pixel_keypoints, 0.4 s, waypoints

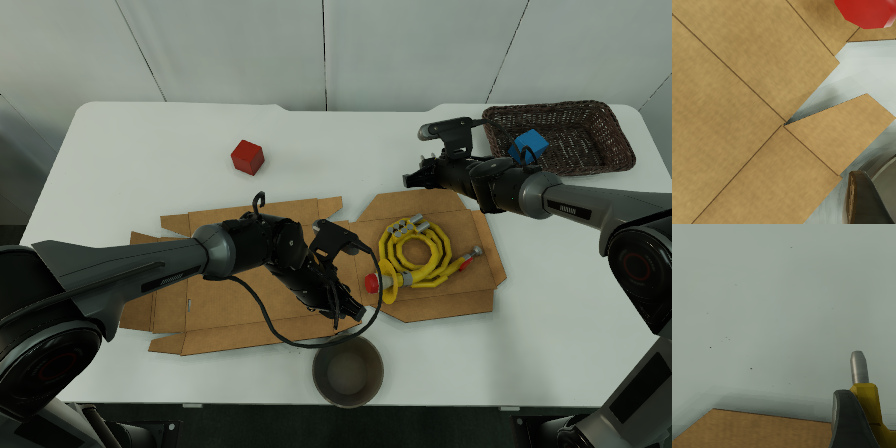R 187 -111 779, -16 -26 95, 97 -23 10, 32. L -1 133 665, 35 52 78, 76 33 -56, 26. Camera 750, 0 -49 -87

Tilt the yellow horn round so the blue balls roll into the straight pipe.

R654443430604438437621426440 L493542535530593539508569540
